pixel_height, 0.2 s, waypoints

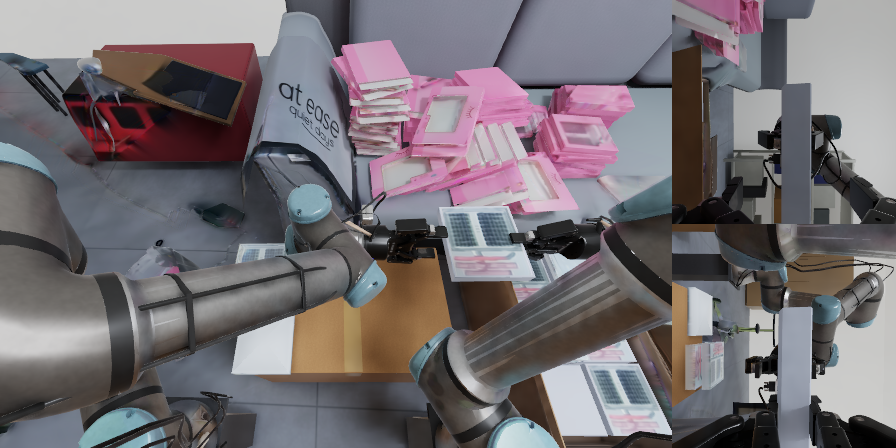R 366 542 294, -100 0 0, 0 -100 0, 26. L 215 546 293, 100 0 -2, 0 -100 1, 87. Camera 778, -1 85 53, 100 1 0

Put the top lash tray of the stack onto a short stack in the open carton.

R518241240500500500475 L439242236500500500501
